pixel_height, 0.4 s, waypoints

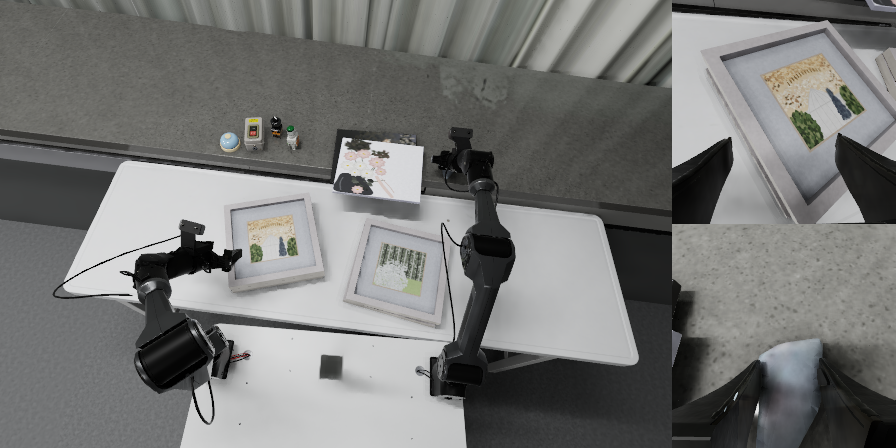R 375 884 689, 7 76 65, 99 0 -11, 40. L -271 870 375, 41 71 57, 90 -24 -35, 85. Camera 1001, 2 89 46, 100 -2 0

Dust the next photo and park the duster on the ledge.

R443171138499501500460 L224250131499501500499
